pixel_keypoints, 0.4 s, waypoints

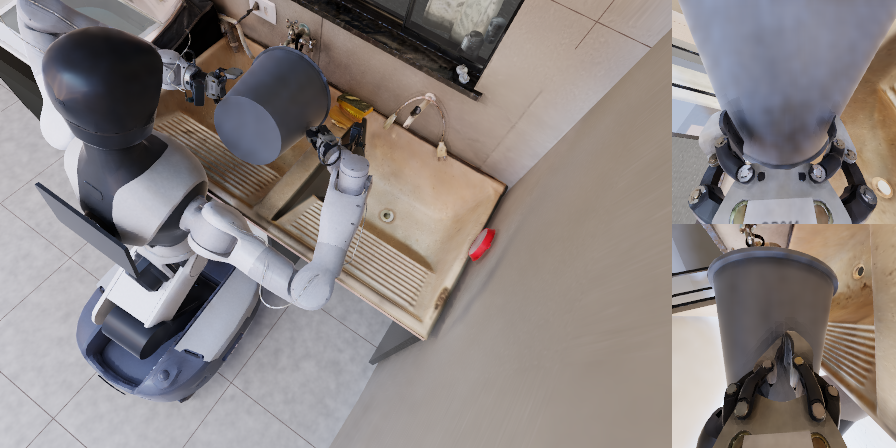R -69 -291 1143, -46 -68 57, -10 68 73, 0. L -289 -395 1157, 94 35 -3, -24 72 65, 120. Camera 1353, 11 -44 -89

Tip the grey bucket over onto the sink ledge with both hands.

R491389488474350487473360487 L372288496403338477412274510
